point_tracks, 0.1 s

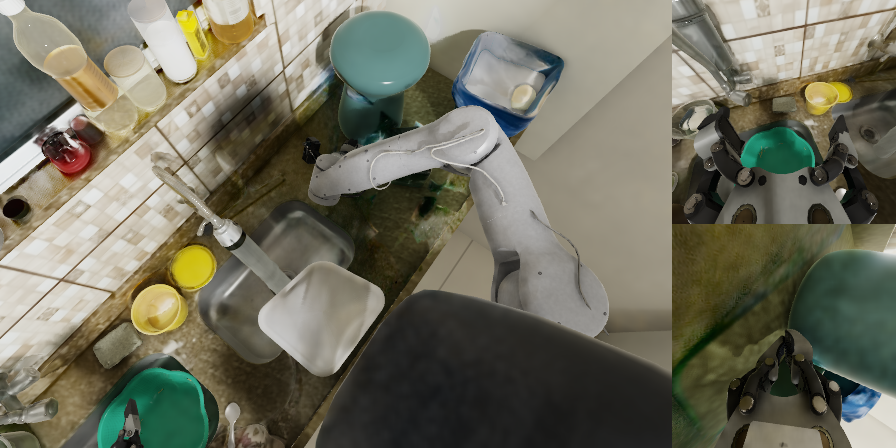R 55 -220 976, 29 -48 82, 23 -80 -55, 0. L -412 341 571, -59 -63 50, 80 -55 25, 121. Camera 869, 0 -34 -94
0: (343.6, 161.9, 0.877)
1: (354.1, 151.4, 0.981)
2: (355.9, 145.0, 0.970)
10: (111.5, 498.5, 0.511)
11: (132.2, 396.9, 0.588)
12: (51.4, 455.0, 0.553)

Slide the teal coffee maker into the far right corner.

0: (344.1, 160.5, 0.874)
1: (354.6, 149.9, 0.979)
2: (356.4, 143.5, 0.968)
